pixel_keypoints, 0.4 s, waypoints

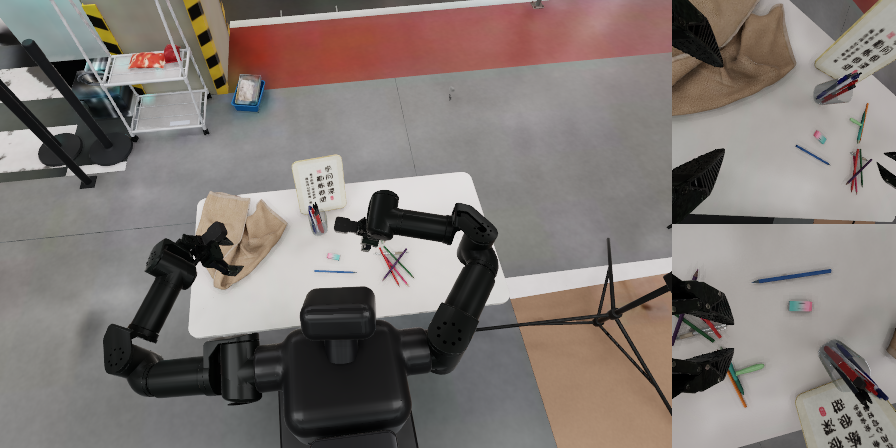R 107 59 1437, -6 18 98, 20 -96 19, 32. L -334 114 1392, 52 14 84, 47 77 -43, 95. Camera 1437, -2 -48 -88

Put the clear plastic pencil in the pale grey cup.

R530525530540548518539525524 L380544500
